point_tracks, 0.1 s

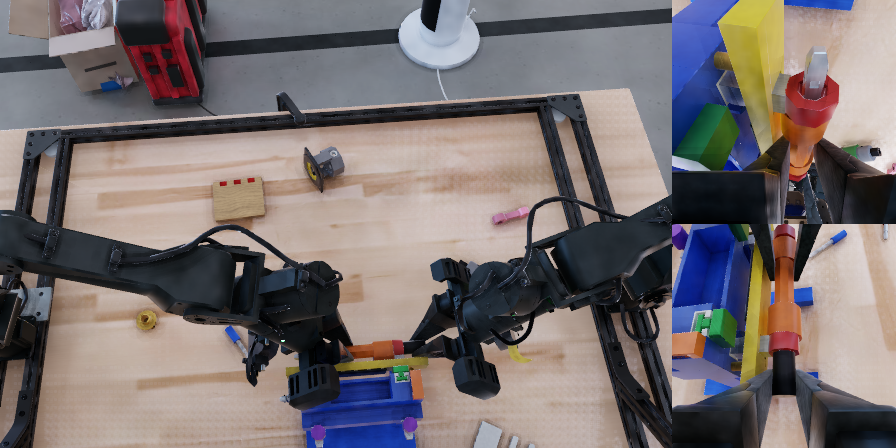R 109 161 790, -69 48 54, -8 -79 61, 16. L 13 164 782, 60 45 66, -8 -79 61, 16. Camera 904, -1 -44 -90
0: (494.5, 309.1, 0.726)
1: (421.0, 358.9, 0.779)
2: (416.5, 334.0, 0.801)
10: (284.8, 318.5, 0.703)
11: (344.3, 337.6, 0.793)
12: (346.9, 362.8, 0.771)

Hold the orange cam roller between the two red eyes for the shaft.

0: (493.8, 308.8, 0.726)
1: (421.1, 362.5, 0.776)
2: (415.2, 330.0, 0.805)
10: (285.7, 318.1, 0.702)
11: (344.6, 333.3, 0.796)
12: (348.0, 366.7, 0.767)
